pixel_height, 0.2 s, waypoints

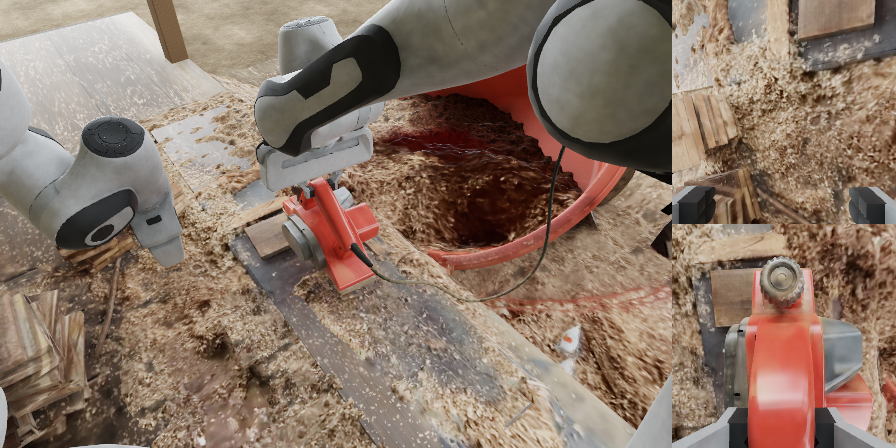R -43 511 585, 2 100 -7, 89 1 46, 31. L -344 556 543, -21 91 34, 48 40 -78, 78. Camera 725, -2 72 69, 100 3 0

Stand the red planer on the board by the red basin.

R344181260508500503469 L157225169500500500501
